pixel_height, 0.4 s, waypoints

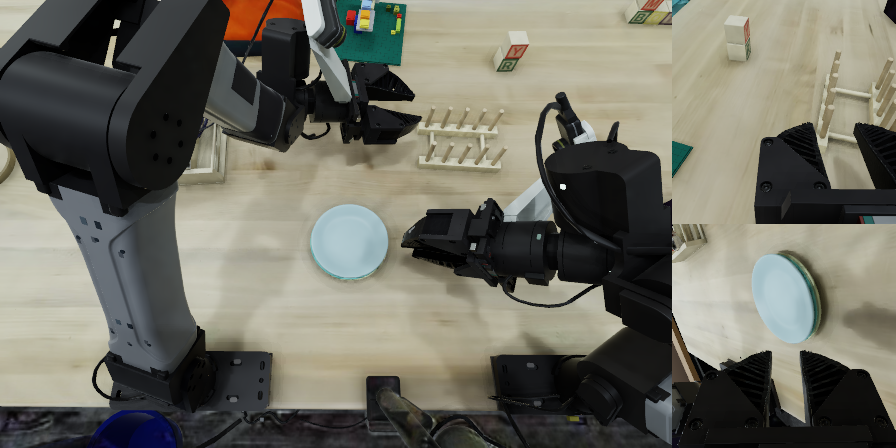R 99 443 143, -71 65 27, 61 76 -22, 24. L 109 453 369, 96 22 15, 16 -3 -99, 38. Camera 530, -1 93 36, 100 1 0

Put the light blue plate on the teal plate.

R417239100503499502501 L410104078500500500499
